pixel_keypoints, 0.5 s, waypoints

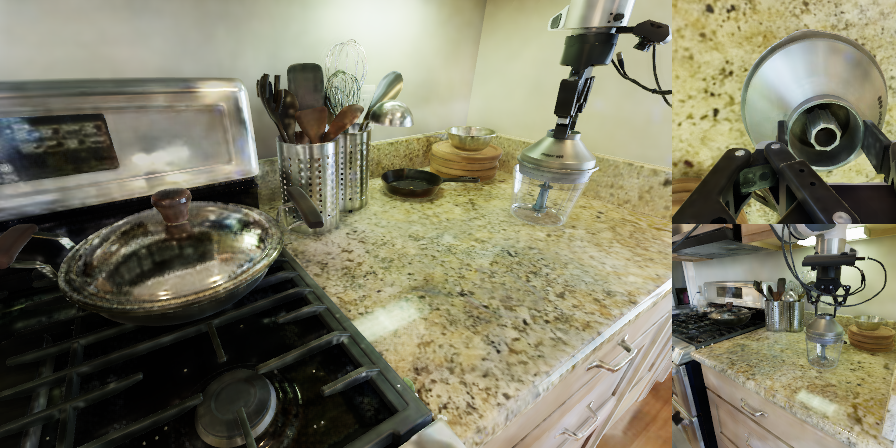R 440 -178 634, 2 90 44, -70 33 -64, 57. Camera 323, -1 -89 -46

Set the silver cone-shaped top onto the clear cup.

R742271516726369497720374538
